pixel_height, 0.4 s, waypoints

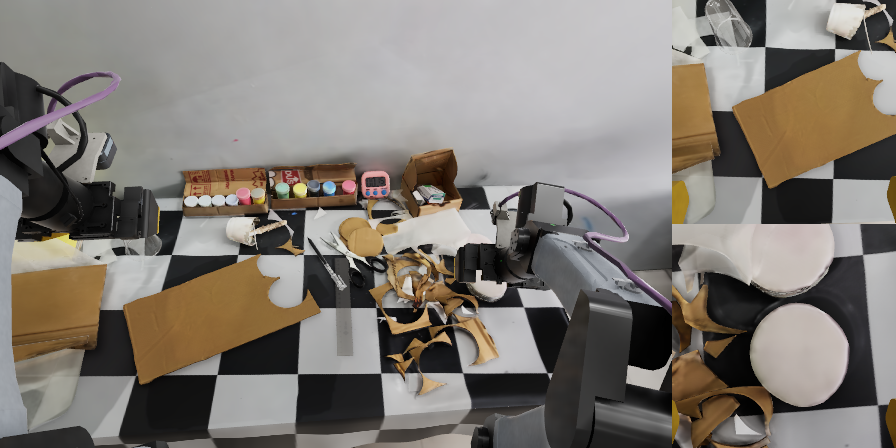R 284 636 443, 2 88 47, 100 2 -8, 93. L -297 420 364, -2 88 47, 100 0 5, 93. Camera 723, 0 75 66, 100 0 0

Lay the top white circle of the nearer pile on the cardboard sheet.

R490277030501504499500
